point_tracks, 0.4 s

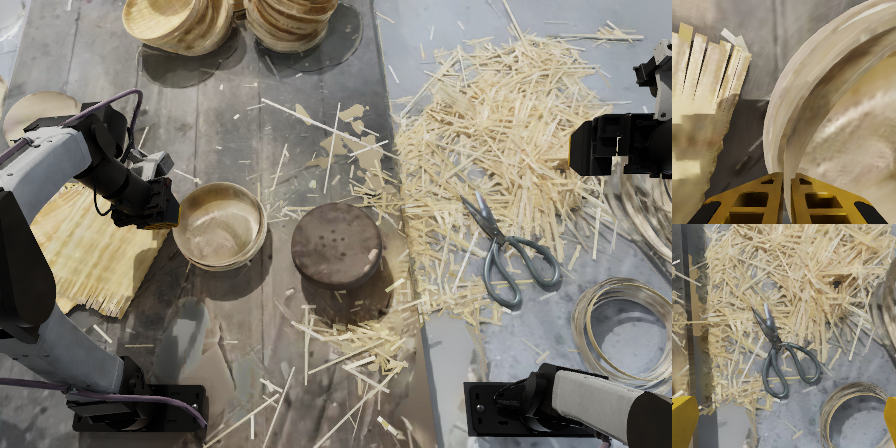R 347 -88 554, 1 -10 100, 100 -1 -1, 94. L -288 -5 809, 33 43 84, 94 -21 -27, 1. Camera 801, -2 -40 -92
0: (704.4, 143.0, 0.434)
1: (577.8, 151.0, 0.554)
2: (673.4, 150.3, 0.553)
10: (121.5, 187.0, 0.708)
11: (176.2, 220.0, 0.806)
12: (165.8, 222.5, 0.811)

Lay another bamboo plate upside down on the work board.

0: (704.5, 143.0, 0.434)
1: (577.8, 150.9, 0.554)
2: (673.5, 150.2, 0.553)
10: (113.5, 174.6, 0.685)
11: (170.5, 206.5, 0.787)
12: (160.6, 208.7, 0.792)
